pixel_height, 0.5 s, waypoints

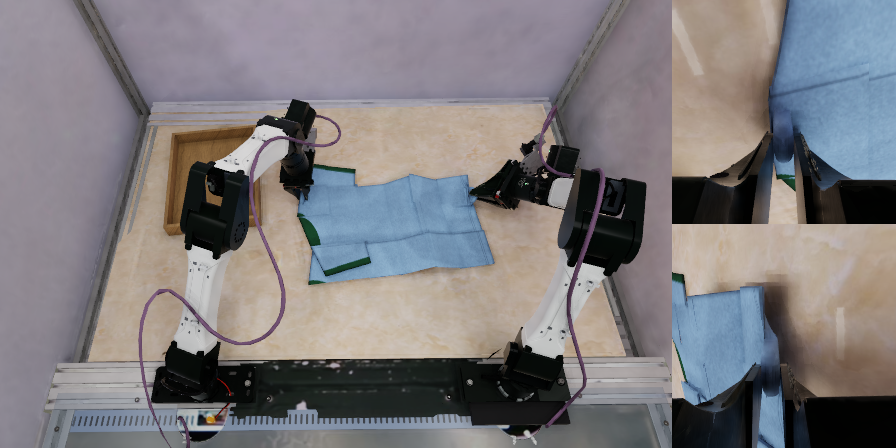R 320 914 619, -60 52 61, 63 78 -4, 12. L -104 927 631, 11 97 23, 99 -8 -13, 12. Camera 949, -2 86 50, 100 2 0

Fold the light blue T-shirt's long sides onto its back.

R477191039500499502488 L303193024501500500488
